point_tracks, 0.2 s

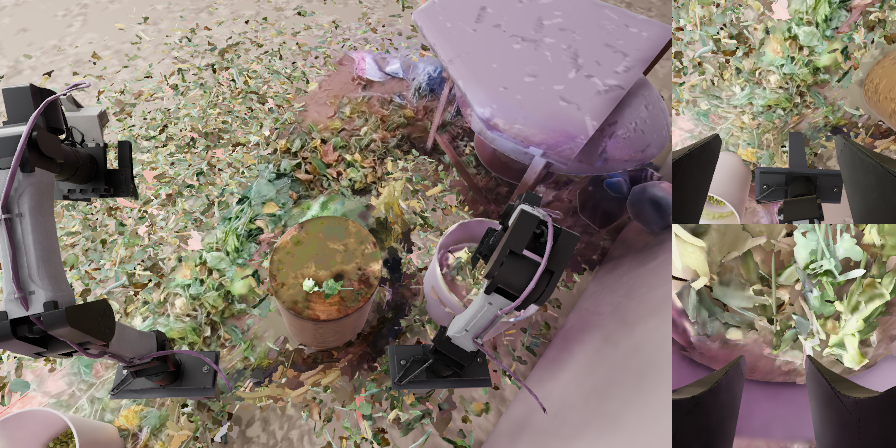R 386 125 1013, 3 45 89, 82 50 -28, 44. L -433 -58 739, -5 1 100, 100 -4 5, 87. Camera 1218, 2 -50 -86
0: (498.4, 254.1, 0.906)
1: (471.6, 265.0, 1.022)
2: (494.2, 278.0, 1.004)
10: (70.4, 187.0, 0.619)
11: (139.0, 192.6, 0.742)
12: (81.8, 194.5, 0.736)

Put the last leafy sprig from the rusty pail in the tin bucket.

0: (505.0, 230.7, 0.847)
1: (477.5, 241.6, 0.966)
2: (501.4, 254.9, 0.949)
10: (70.3, 187.0, 0.619)
11: (138.9, 192.5, 0.741)
12: (81.7, 194.4, 0.736)
